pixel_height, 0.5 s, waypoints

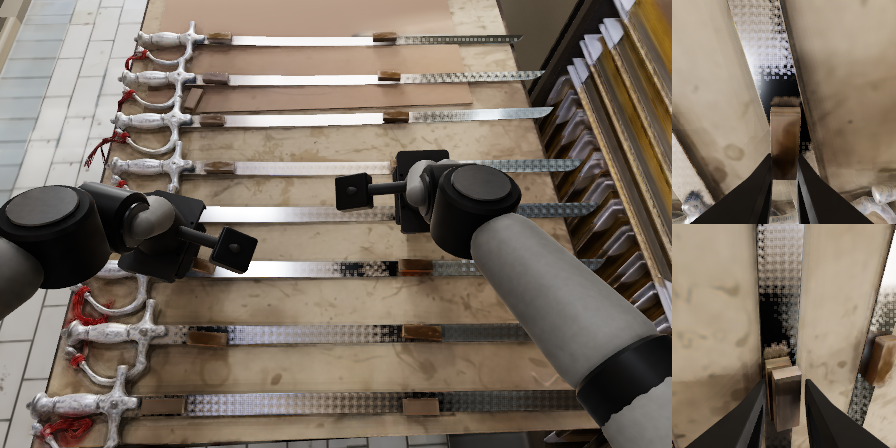R 109 524 294, -2 96 29, -4 -29 96, 25. L -197 528 213, 0 100 3, -25 3 -97, 14. Camera 552, 0 89 45, 100 0 0

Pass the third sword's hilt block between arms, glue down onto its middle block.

R412206030500500500523 L183252056500498491494
